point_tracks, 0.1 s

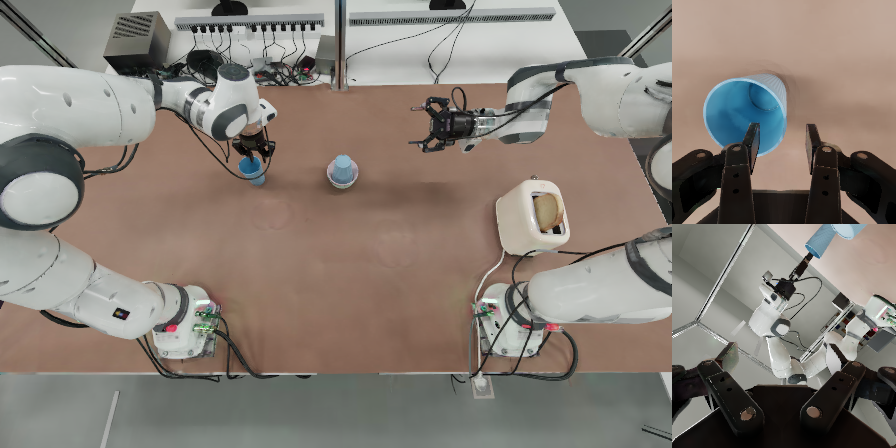R 217 -285 768, -100 2 0, 2 95 30, 85. L -276 -230 934, -11 35 93, 99 2 11, 36. Camera 932, -1 -35 -94
0: (451.0, 125.7, 0.768)
1: (411.1, 107.1, 0.752)
2: (408.8, 145.3, 0.784)
10: (252.5, 137.1, 0.823)
11: (266.7, 159.7, 0.938)
12: (250.4, 158.9, 0.931)

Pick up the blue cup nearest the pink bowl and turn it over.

0: (451.0, 125.6, 0.768)
1: (411.1, 107.1, 0.752)
2: (408.9, 145.2, 0.784)
10: (253.9, 140.9, 0.841)
11: (267.8, 162.7, 0.955)
12: (251.7, 161.9, 0.949)
